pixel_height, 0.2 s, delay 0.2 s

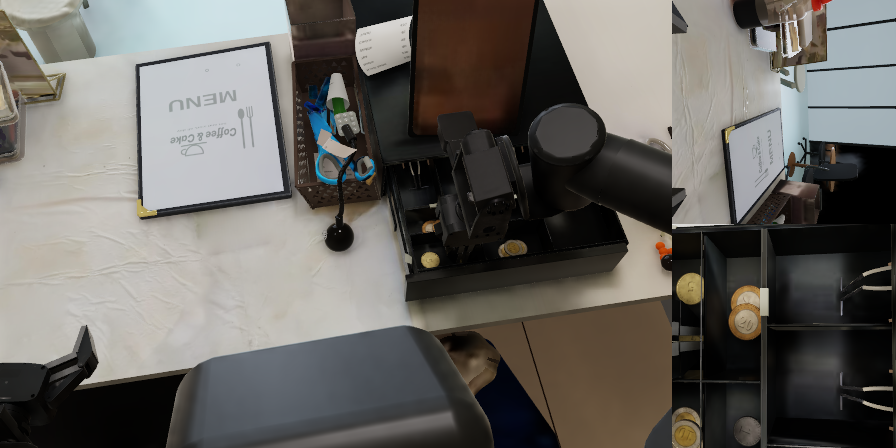R 155 841 418, -1 100 1, 99 0 15, 5. L -370 746 282, 1 27 96, 100 0 -1, 107. Camera 891, -2 88 48, 100 2 0

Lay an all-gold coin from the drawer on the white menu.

R453257046500500499499 L045322145500500500500
